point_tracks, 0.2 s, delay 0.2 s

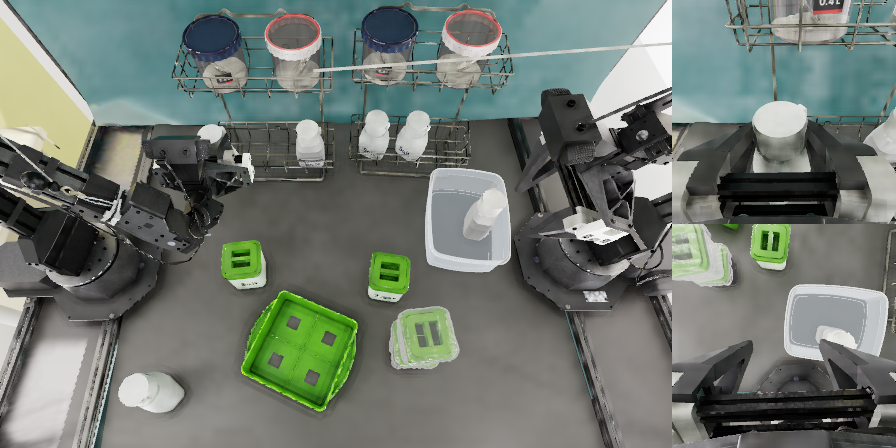R 260 -21 494, -41 42 81, 0 -89 46, 62. L -217 -152 648, -2 -83 56, 100 -1 2, 38. Camera 701, -1 -45 -89
0: (621.6, 158.0, 0.397)
1: (536.6, 235.8, 0.475)
2: (521.6, 182.8, 0.512)
10: (201.0, 190.7, 0.581)
11: (229.8, 138.0, 0.649)
12: (196.9, 138.3, 0.647)

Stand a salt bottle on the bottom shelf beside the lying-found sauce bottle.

0: (621.7, 157.9, 0.396)
1: (536.7, 236.1, 0.474)
2: (521.6, 182.6, 0.513)
10: (209.9, 161.9, 0.606)
11: (235.4, 113.6, 0.672)
12: (210.0, 113.7, 0.672)
